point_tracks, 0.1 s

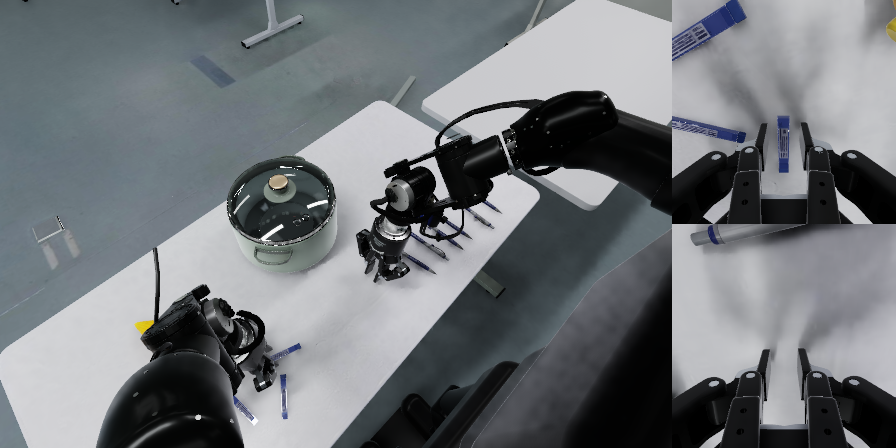R 85 111 780, -14 66 74, 65 63 -43, 25. L -131 262 677, 19 48 86, -43 -75 51, 31. Camera 725, 0 -56 -83
0: (387.3, 240.3, 0.691)
1: (367.0, 266.5, 0.789)
2: (380.9, 280.2, 0.770)
10: (244.0, 347.0, 0.574)
11: (265.2, 345.8, 0.690)
12: (273.7, 370.3, 0.664)

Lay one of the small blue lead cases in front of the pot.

0: (387.2, 240.8, 0.692)
1: (367.1, 267.2, 0.790)
2: (380.6, 280.4, 0.772)
10: (244.2, 347.2, 0.576)
11: (265.5, 346.3, 0.691)
12: (273.7, 370.2, 0.666)
